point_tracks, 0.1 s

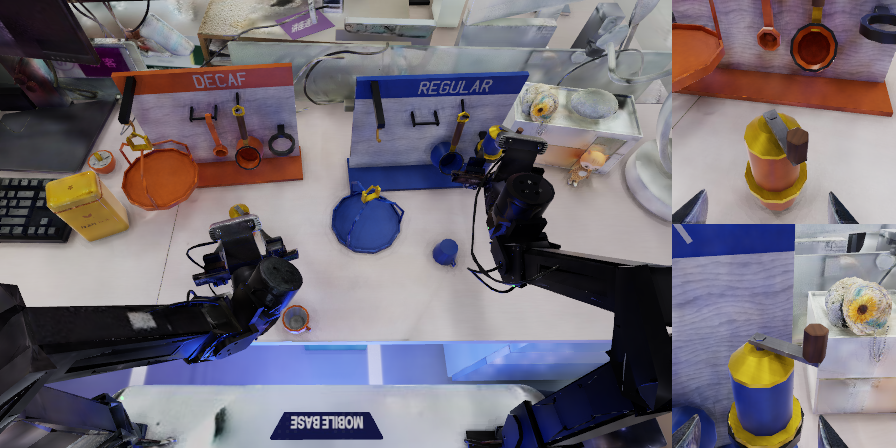R 296 -127 725, 17 -77 62, 98 16 -7, 54. L -163 23 692, -28 -63 72, 96 -24 16, 59. Camera 716, 2 -48 -88
0: (503.5, 202.5, 0.651)
1: (477.0, 151.3, 0.727)
2: (518.1, 157.5, 0.722)
10: (251.4, 288.2, 0.605)
11: (265.2, 231.4, 0.699)
12: (220.2, 242.5, 0.686)

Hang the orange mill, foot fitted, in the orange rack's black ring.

0: (503.4, 202.6, 0.651)
1: (476.9, 151.2, 0.727)
2: (518.3, 157.5, 0.722)
10: (251.9, 289.5, 0.608)
11: (266.5, 233.0, 0.702)
12: (221.0, 243.7, 0.689)
